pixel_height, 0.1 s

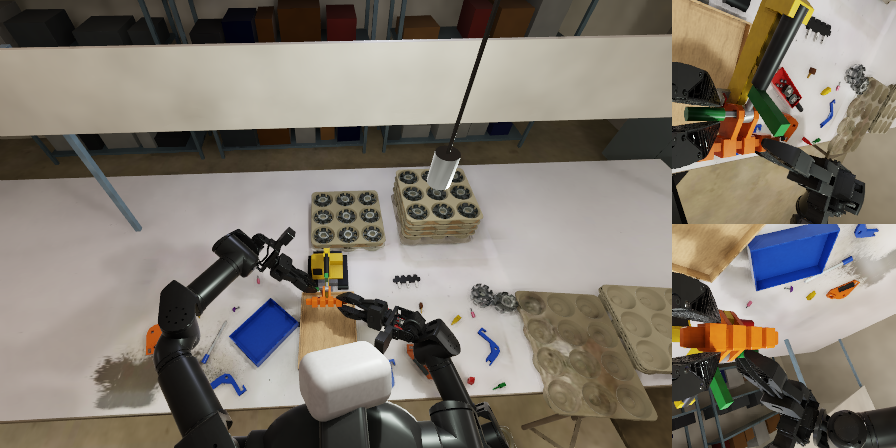R 11 1008 502, -88 22 43, -2 -91 42, 28. L -75 1002 549, 78 57 -26, 2 -44 -90, 14. Camera 1258, 0 77 64, 100 0 0

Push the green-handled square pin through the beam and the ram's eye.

R339302250500500500472 L316288257500501500486
